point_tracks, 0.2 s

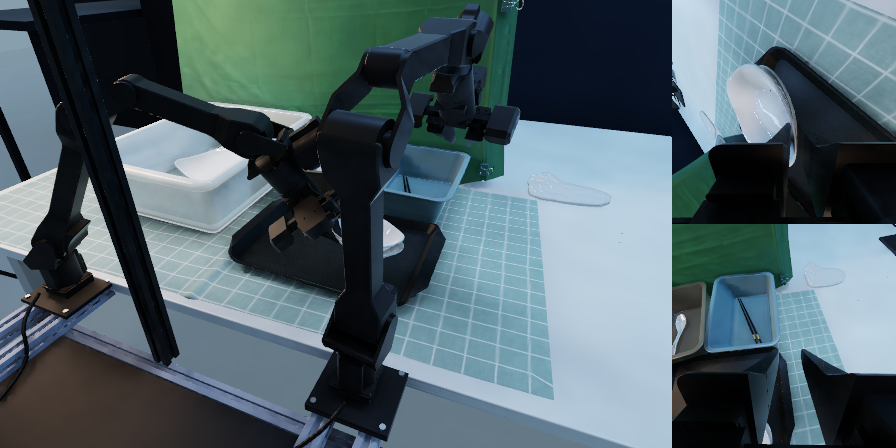R 230 -155 767, 33 37 87, 85 29 -45, 26. L 4 22 763, 55 64 54, -81 57 15, 4. Camera 533, -1 -85 -53
0: (455.5, 99.2, 0.663)
1: (448.8, 137.9, 0.778)
2: (473.2, 142.8, 0.757)
10: (299.3, 191.3, 0.698)
11: (332.9, 239.6, 0.765)
12: (343.5, 232.2, 0.761)

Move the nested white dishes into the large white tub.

0: (455.5, 99.2, 0.663)
1: (448.9, 137.9, 0.777)
2: (473.3, 142.8, 0.757)
10: (299.1, 190.0, 0.697)
11: (334.8, 237.4, 0.762)
12: (343.6, 231.1, 0.759)
